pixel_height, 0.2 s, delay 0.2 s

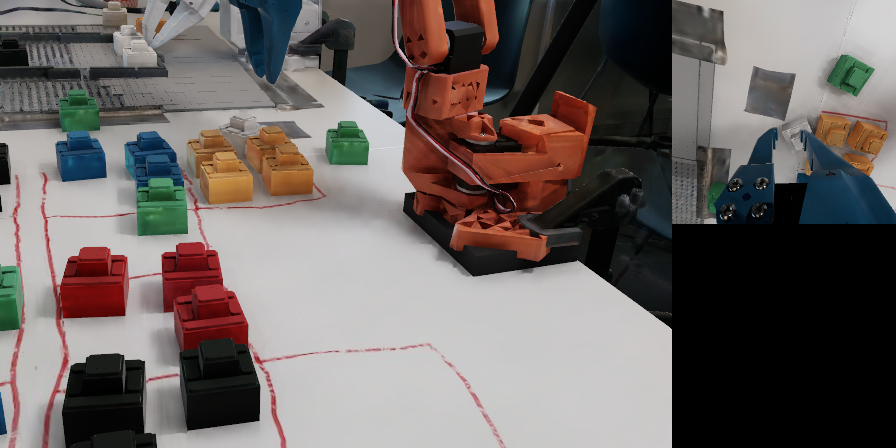R -54 161 639, 2 100 1, 54 0 -84, 18. Camera 228, 3 43 90, 100 -6 0

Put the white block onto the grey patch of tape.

R256068065501531501529
